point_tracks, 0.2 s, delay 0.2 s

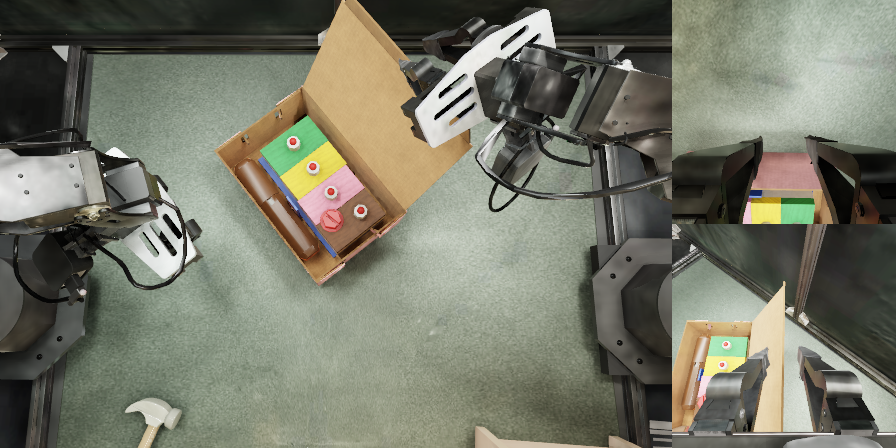R 86 -176 487, -42 -43 80, 78 -62 8, 27. L -195 2 587, 0 18 98, -63 -76 14, 33. Camera 712, 0 -18 -98
0: (498.8, 76.3, 0.391)
1: (401.1, 70.1, 0.485)
2: (435.4, 43.3, 0.489)
10: (143.1, 204.8, 0.469)
11: (170.1, 209.7, 0.591)
12: (194.6, 241.2, 0.584)

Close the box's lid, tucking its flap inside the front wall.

0: (492.8, 68.6, 0.393)
1: (396.6, 62.5, 0.486)
2: (430.5, 36.9, 0.490)
10: (139.2, 210.5, 0.466)
11: (168.7, 214.1, 0.588)
12: (192.8, 246.2, 0.580)
